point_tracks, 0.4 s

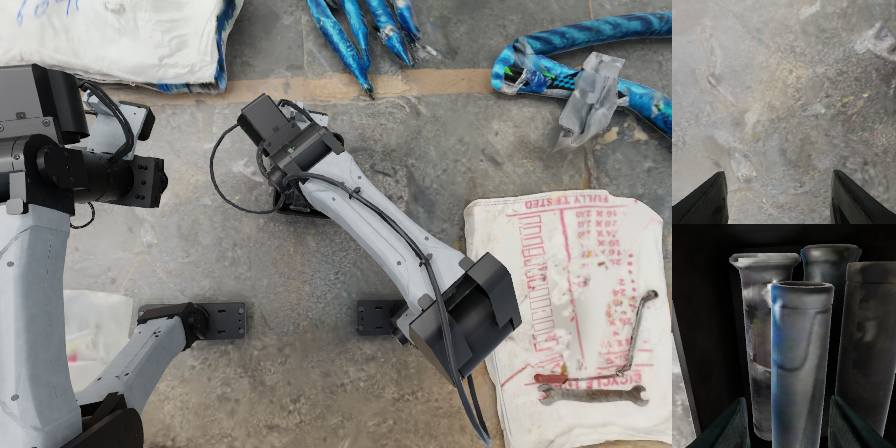R -62 -95 639, -8 -11 99, 99 13 10, 40. L -292 -69 520, -8 -12 99, 98 14 10, 52. Camera 714, 11 -6 -99
0: (301.3, 169.5, 0.520)
1: (286.4, 170.5, 0.636)
2: (318.4, 175.1, 0.642)
10: (94.8, 177.2, 0.402)
11: (168.2, 182.5, 0.524)
12: (118.6, 175.0, 0.517)

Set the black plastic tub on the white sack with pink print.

0: (276.4, 153.3, 0.457)
1: (269.6, 158.3, 0.575)
2: (301.7, 162.7, 0.578)
10: (94.8, 177.3, 0.401)
11: (168.4, 182.5, 0.524)
12: (118.3, 174.9, 0.517)
